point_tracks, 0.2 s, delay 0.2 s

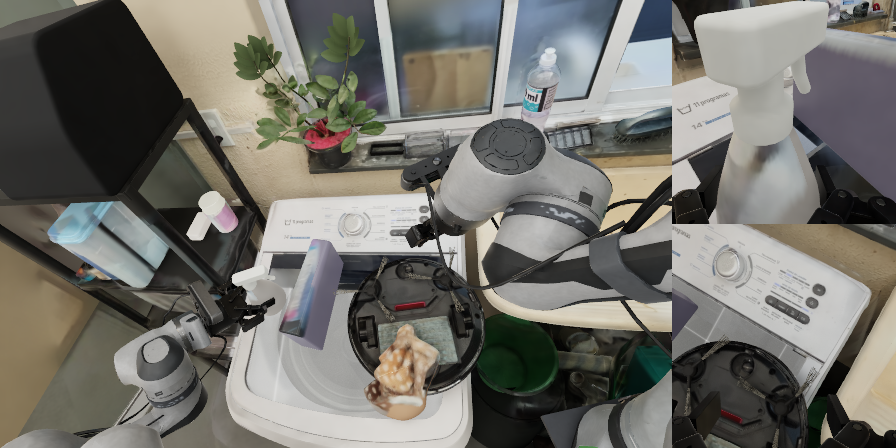R 204 17 700, 7 28 96, 91 -41 5, 88. L -184 173 920, 78 -38 50, 62 57 -53, 76. Camera 998, -23 -61 -76
0: (453.6, 214.1, 0.585)
1: (414.2, 243.8, 0.698)
2: (463.2, 221.5, 0.703)
10: (222.2, 313.7, 0.860)
11: (275.2, 303.1, 0.894)
12: (256.1, 278.3, 0.946)

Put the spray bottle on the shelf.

0: (453.6, 214.0, 0.585)
1: (414.2, 243.8, 0.697)
2: (463.2, 221.5, 0.703)
10: (221.5, 313.2, 0.858)
11: (270.4, 297.0, 0.903)
12: (259.4, 282.7, 0.932)
